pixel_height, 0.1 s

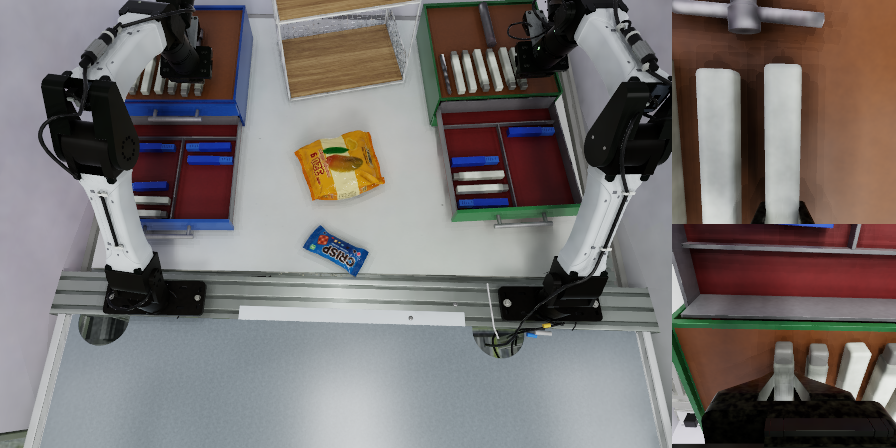R 417 775 655, -4 96 29, -100 -2 -9, 15. L -312 777 645, -2 96 30, 100 3 -1, 15. Camera 898, 0 94 35, 100 0 0

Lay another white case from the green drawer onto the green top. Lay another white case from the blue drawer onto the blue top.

R524072124502501498485 L198079123501503497485
